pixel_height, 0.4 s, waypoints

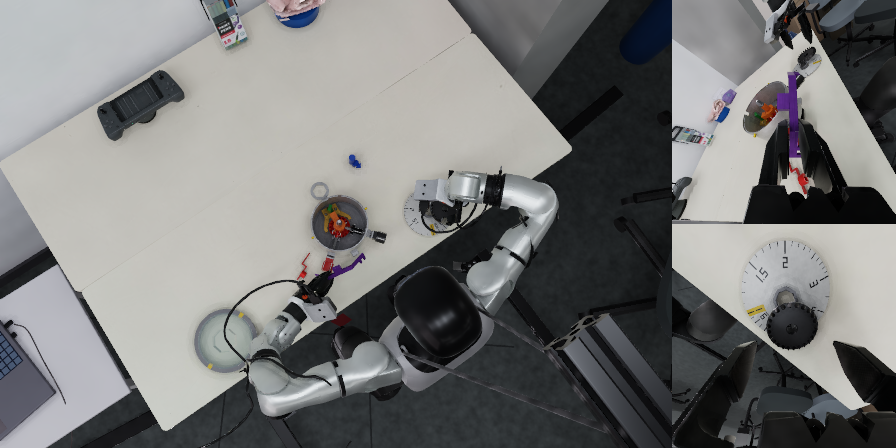R 253 1371 323, 0 100 0, 16 0 99, 81. L -27 1325 145, 62 33 71, 46 58 -67, 9. Camera 1440, -1 98 20, 100 1 0

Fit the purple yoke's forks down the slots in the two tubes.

R449204068500501500501 L327272124533487515491
